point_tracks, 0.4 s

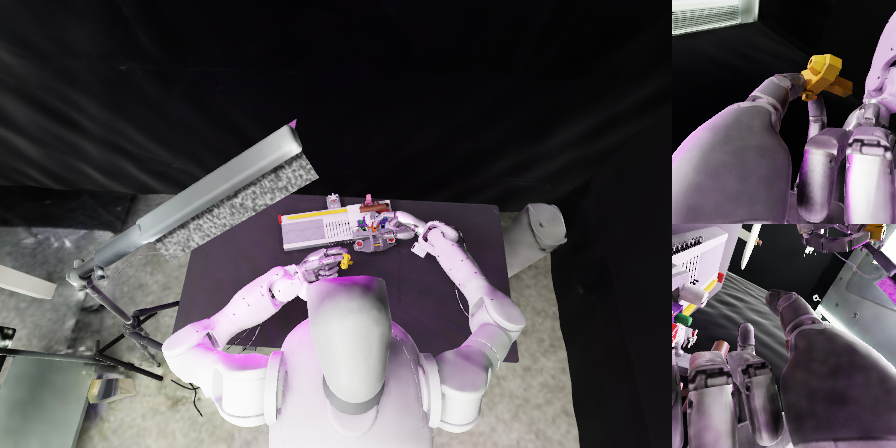R 143 22 1256, -93 34 16, 18 78 -60, 30, tips -45 -76 198, -44 -115 199, -26 -79 97, -5 -80 91, 14 -85 82. L 24 97 1109, 78 -16 -61, 58 -20 79, 12, tips -39 91 189, -39 113 191, -22 83 95, -3 85 90, 15 90 78. Camera 1301, -1 -40 -91
0: (410.7, 218.5, 1.236)
1: (375.6, 224.6, 1.271)
2: (379.2, 236.2, 1.241)
3: (-0.045, -0.076, 0.198)
4: (-0.044, -0.115, 0.199)
5: (-0.026, -0.079, 0.097)
6: (-0.005, -0.080, 0.091)
7: (0.014, -0.085, 0.082)
10: (314.8, 259.7, 1.182)
11: (346.8, 254.5, 1.121)
12: (340.8, 257.3, 1.096)
13: (-0.039, 0.091, 0.189)
14: (-0.039, 0.113, 0.191)
15: (-0.022, 0.083, 0.095)
16: (-0.003, 0.085, 0.090)
17: (0.015, 0.090, 0.078)

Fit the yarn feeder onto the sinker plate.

0: (400.0, 238.6, 1.249)
1: (364.5, 238.2, 1.242)
2: (369.2, 247.9, 1.203)
4: (-0.043, -0.114, 0.198)
10: (314.8, 259.6, 1.182)
11: (345.7, 255.0, 1.116)
12: (342.0, 256.7, 1.101)
